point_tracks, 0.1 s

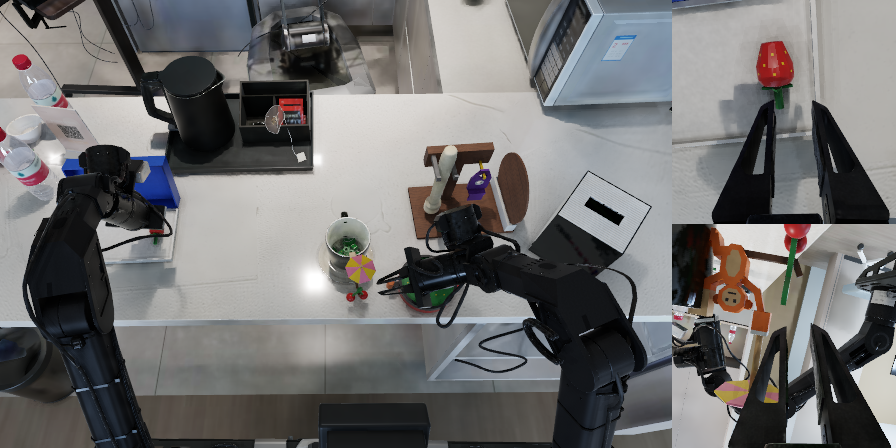R 88 113 865, -84 28 46, 18 95 -26, 14. L -374 -3 953, 1 17 98, 100 5 -2, 20. Camera 918, 0 -48 -88
0: (446.7, 270.2, 0.810)
1: (382.4, 276.7, 0.869)
2: (386.2, 295.2, 0.860)
10: (123.0, 210.1, 0.834)
11: (160.0, 222.8, 0.952)
12: (140.1, 221.7, 0.953)

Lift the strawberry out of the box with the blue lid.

0: (446.8, 270.1, 0.810)
1: (382.4, 276.6, 0.870)
2: (386.3, 295.2, 0.861)
10: (118.1, 210.5, 0.837)
11: (156.6, 222.7, 0.954)
12: (136.5, 223.1, 0.955)
